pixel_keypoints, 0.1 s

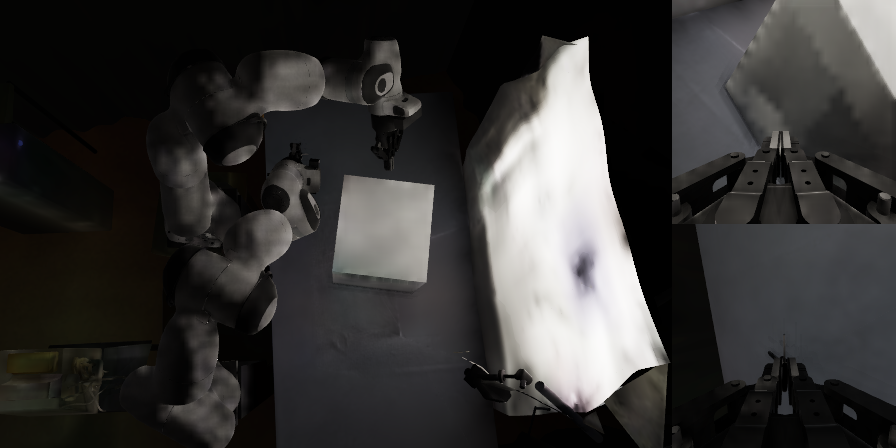R -112 -195 1508, 9 -43 90, -8 90 43, 5. L 142 -162 1383, 12 81 57, -59 52 -62, 1. Camera 1499, 0 -23 -97

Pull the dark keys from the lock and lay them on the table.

R460433520466405518466412516 L555352478555411491559408486
